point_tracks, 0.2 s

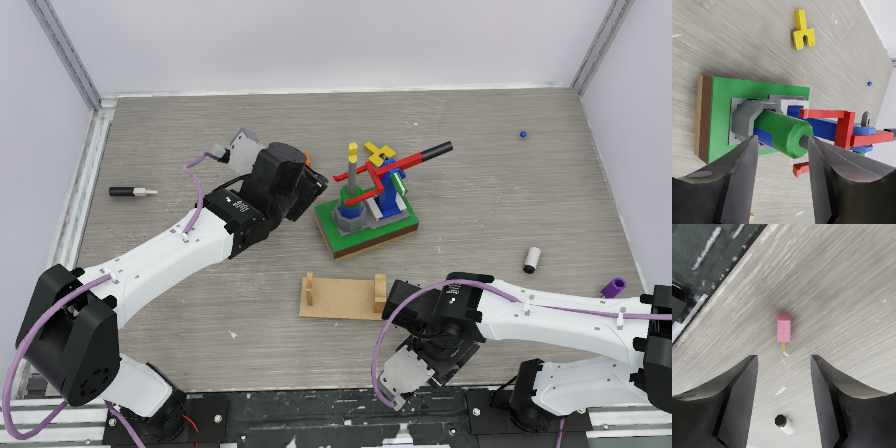R 185 208 916, -1 51 86, -69 -63 37, 39. L -42 -67 936, 19 -40 90, 64 -65 -42, 36. Camera 959, -1 -51 -86
0: (458.5, 321.3, 0.813)
1: (457.6, 358.8, 0.905)
2: (431.2, 334.2, 0.927)
10: (294.0, 211.2, 0.829)
11: (321.8, 174.4, 0.925)
12: (301.9, 196.3, 0.948)

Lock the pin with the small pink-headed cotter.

0: (459.6, 323.3, 0.818)
1: (459.9, 360.1, 0.911)
2: (433.4, 335.8, 0.933)
10: (294.0, 211.2, 0.828)
11: (321.8, 174.4, 0.925)
12: (301.9, 196.3, 0.948)
